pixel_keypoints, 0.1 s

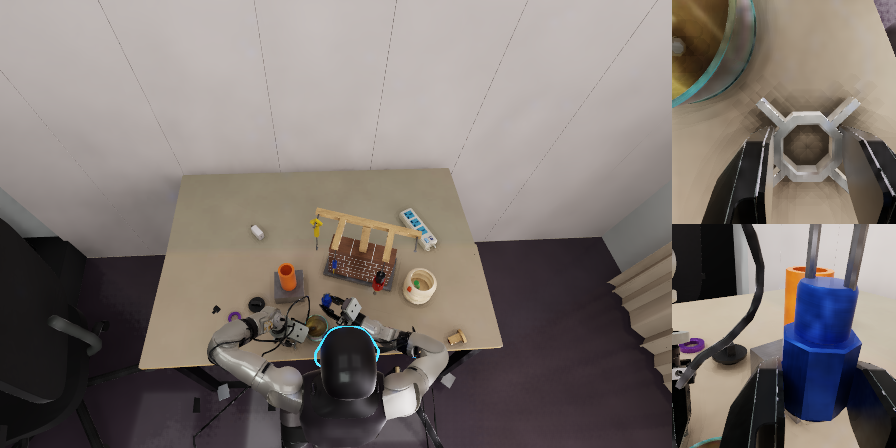R -33 244 1108, -86 -43 26, 50 -71 49, 30. L -141 378 1157, 30 63 71, -37 77 -52, 34. Camera 1189, 3 -56 -83

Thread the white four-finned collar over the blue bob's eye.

R523645500488620507492613493 L441650500455677508458669493
